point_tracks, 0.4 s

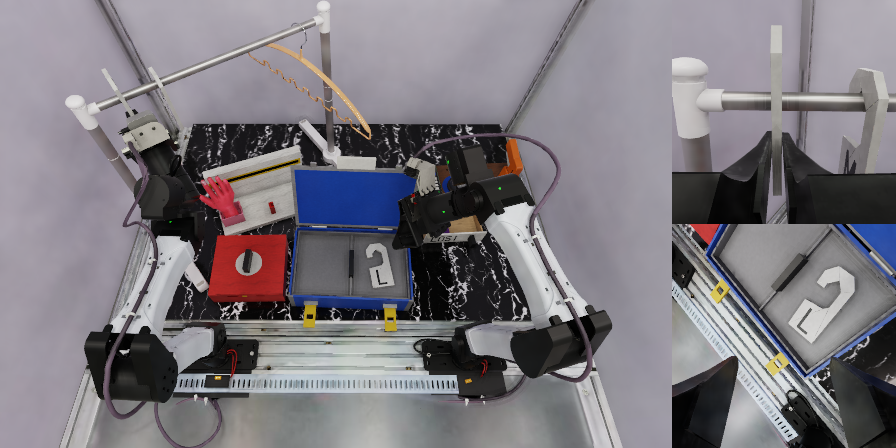R 156 25 800, -65 21 73, 65 -33 68, 76. L -380 -202 683, -49 -87 -9, 82 -50 28, 7. Camera 947, 0 -50 -86
0: (455.6, 224.0, 0.712)
1: (395.1, 243.3, 0.767)
2: (417.8, 228.1, 0.832)
10: (167.4, 172.7, 0.693)
11: (140.4, 113.6, 0.687)
12: (126.2, 119.6, 0.679)

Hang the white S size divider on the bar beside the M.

0: (455.6, 224.0, 0.712)
1: (395.0, 243.4, 0.767)
2: (417.9, 228.0, 0.832)
10: (172.1, 177.8, 0.713)
11: (144.4, 121.4, 0.707)
12: (134.3, 125.6, 0.701)
